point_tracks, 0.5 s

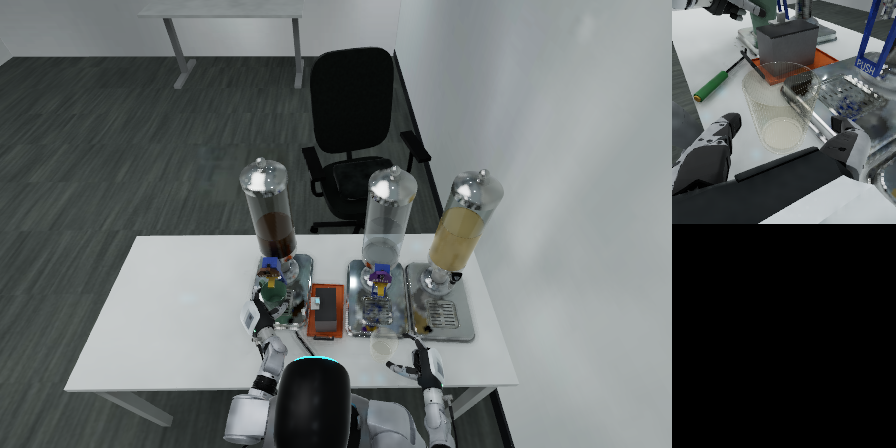R 191 385 1019, -79 -15 59, 53 -64 55, 90, tips 12 82 174, 11 193 177, -1 112 104, -22 117 102, -41 127 102. L -206 244 1122, 49 -43 76, -85 -43 31, 80, tips 13 90 167, 18 190 178, 17 112 102, 38 117 97, 57 126 94. Camera 1108, 0 -65 -76
0: (437.2, 366.7, 0.949)
1: (390.9, 366.5, 0.989)
2: (406.4, 335.8, 1.049)
3: (0.012, 0.082, 0.174)
4: (0.011, 0.193, 0.177)
5: (-0.001, 0.112, 0.104)
6: (-0.022, 0.117, 0.102)
7: (-0.041, 0.127, 0.102)
10: (249.7, 320.2, 1.031)
11: (262.6, 289.7, 1.137)
12: (286.4, 304.5, 1.107)
13: (0.013, 0.090, 0.167)
14: (0.018, 0.190, 0.178)
15: (0.017, 0.112, 0.102)
16: (0.038, 0.117, 0.097)
17: (0.057, 0.126, 0.094)

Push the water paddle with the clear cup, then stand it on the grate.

0: (437.3, 366.7, 0.948)
1: (390.5, 367.4, 0.987)
2: (406.9, 335.0, 1.051)
3: (0.012, 0.083, 0.174)
4: (0.011, 0.192, 0.177)
10: (249.8, 321.8, 1.032)
11: (267.9, 295.1, 1.133)
12: (280.7, 302.9, 1.116)
13: (0.013, 0.089, 0.167)
17: (0.057, 0.126, 0.093)
